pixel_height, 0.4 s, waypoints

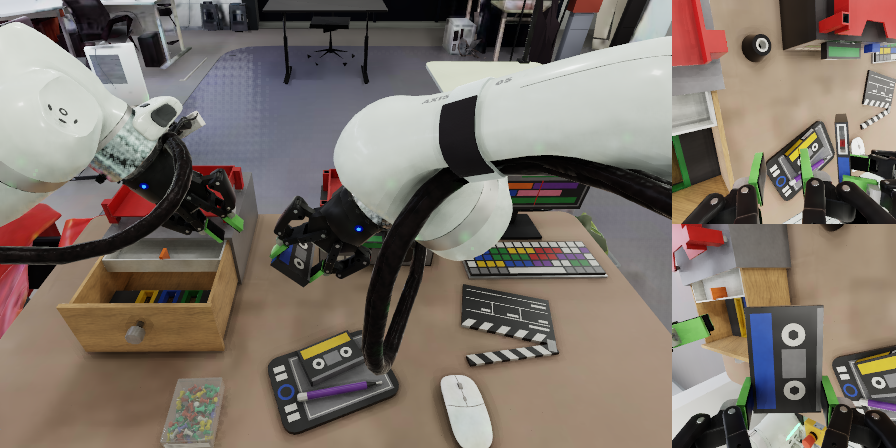R -63 414 426, -65 75 10, 75 66 -9, 62. L -172 393 483, 51 84 17, 85 -52 2, 34. Camera 598, 0 62 78, 100 0 0

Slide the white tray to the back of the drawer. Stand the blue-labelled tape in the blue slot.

R293262183511494507460 L258224226502499473501
